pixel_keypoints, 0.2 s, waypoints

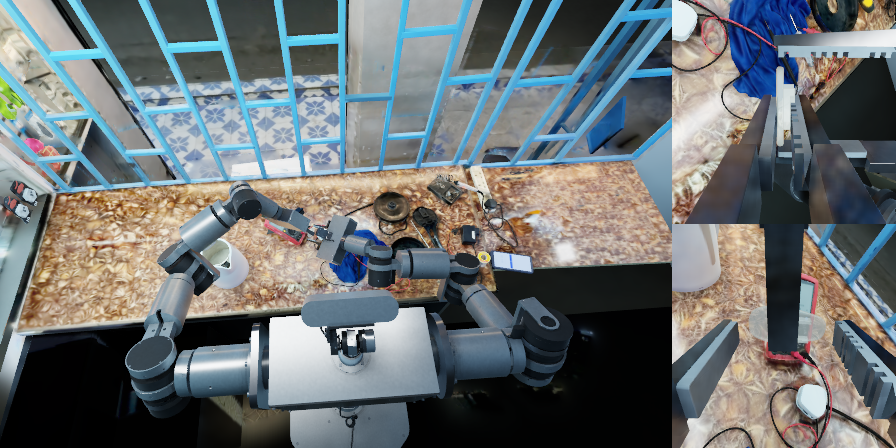R -74 31 1219, -69 -15 71, 38 -91 17, 45. L -87 28 1218, 62 40 68, 69 14 -71, 6. Camera 1332, -2 -47 -88

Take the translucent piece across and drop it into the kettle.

R505524493476525494483503493 L447489497474512500471511494
